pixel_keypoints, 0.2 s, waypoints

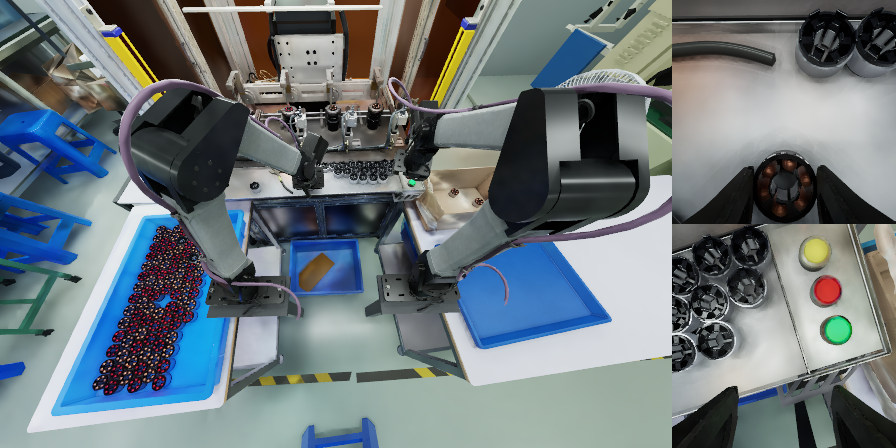R 232 -172 631, 9 8 99, 97 20 -10, 52. L -95 -155 690, -6 -8 99, 100 -6 5, 34. Camera 565, 1 -47 -88

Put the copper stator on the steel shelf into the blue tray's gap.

R583401501561421500579426501 L471427493480435494468436494
